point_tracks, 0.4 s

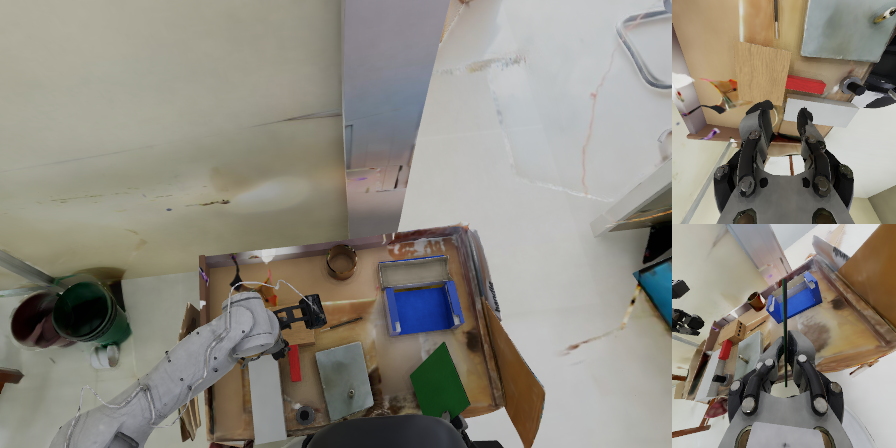R 241 411 1067, -9 -84 54, 88 18 43, 4. L -121 259 1114, 16 32 93, 32 88 -36, 31. Camera 1280, 0 -38 -93
0: (460.6, 477.2, 1.002)
1: (443.5, 415.0, 1.062)
2: (452.4, 415.2, 1.072)
10: (266.4, 333.0, 1.002)
11: (285.2, 350.4, 1.104)
12: (278.7, 328.5, 1.123)

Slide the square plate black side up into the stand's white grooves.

0: (467.5, 469.6, 1.002)
1: (445.3, 409.5, 1.065)
2: (454.5, 407.4, 1.063)
10: (266.4, 333.0, 1.002)
11: (285.1, 350.3, 1.105)
12: (278.8, 328.7, 1.123)
